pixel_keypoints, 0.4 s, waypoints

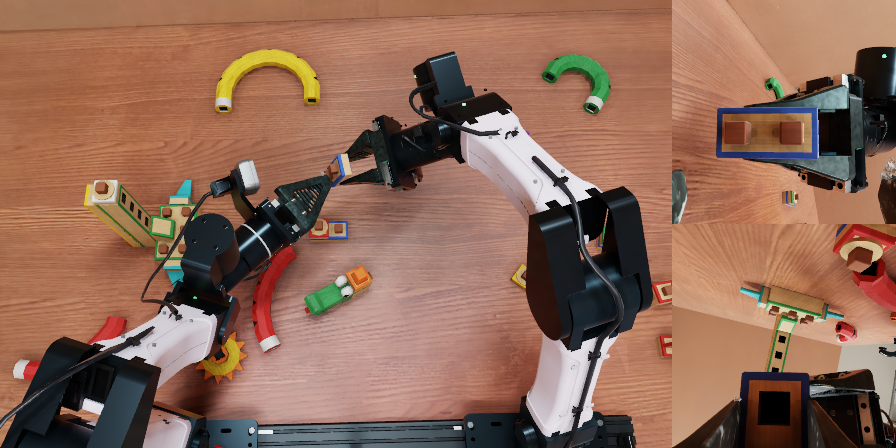R 14 -78 836, -86 26 45, 22 97 -14, 31. L -31 -44 796, 70 -62 37, 32 -19 -93, 89. Camera 908, -1 -34 -94

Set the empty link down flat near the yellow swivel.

R588381493509411487512431492 L414531501491435499468466504
